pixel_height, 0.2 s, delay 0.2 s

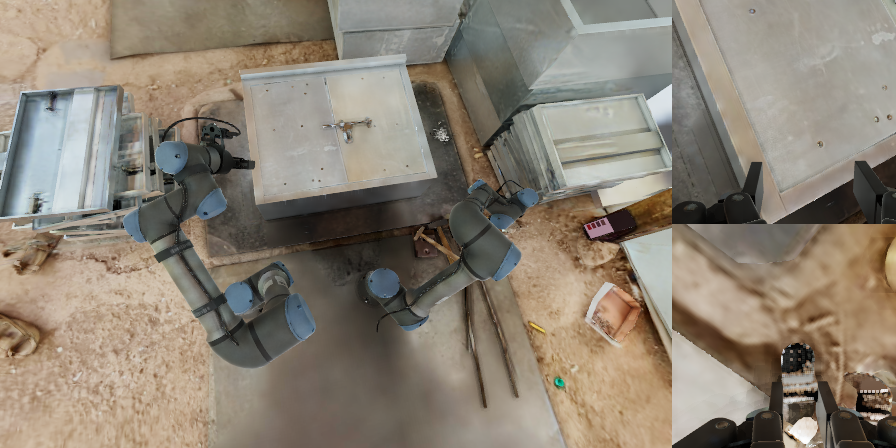R 845 1359 479, 4 100 4, 65 -5 76, 21. L -254 884 492, 31 84 44, 94 -23 -24, 56. Camera 1374, 5 95 31, 100 -5 0

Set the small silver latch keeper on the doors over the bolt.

R489219019500500500479 L245163490500500500501
